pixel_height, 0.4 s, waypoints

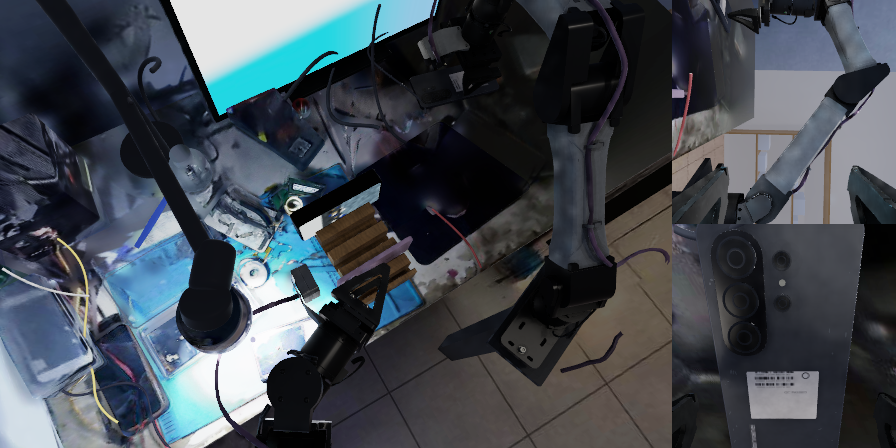R 244 720 588, -8 100 -3, -27 1 96, 89. L 57 583 134, 60 2 80, 0 -100 3, 61. Camera 762, 0 94 35, 100 0 0

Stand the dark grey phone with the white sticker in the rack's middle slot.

R460071043500500500501 L379280180500500500499
